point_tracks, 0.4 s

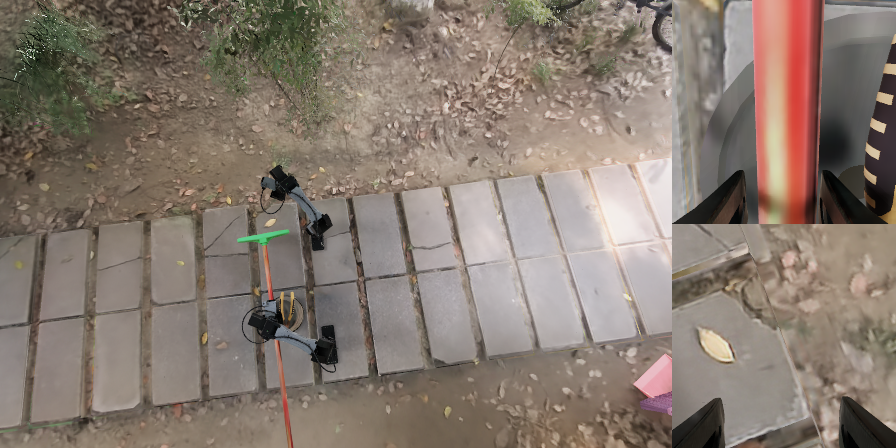R -319 -167 1718, -48 12 87, 22 -94 25, 57. L -315 467 1647, -11 2 99, 98 -16 11, 38. Camera 1891, 0 -26 -97
0: (283.0, 187.2, 1.614)
1: (273.2, 198.9, 1.708)
2: (277.1, 185.4, 1.728)
10: (271.3, 323.6, 1.528)
11: (279.1, 315.7, 1.651)
12: (267.5, 318.0, 1.644)

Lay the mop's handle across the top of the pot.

0: (283.0, 187.2, 1.614)
1: (273.1, 198.9, 1.708)
2: (277.1, 185.4, 1.728)
10: (272.2, 324.4, 1.499)
11: (280.9, 315.8, 1.623)
12: (265.9, 318.8, 1.612)
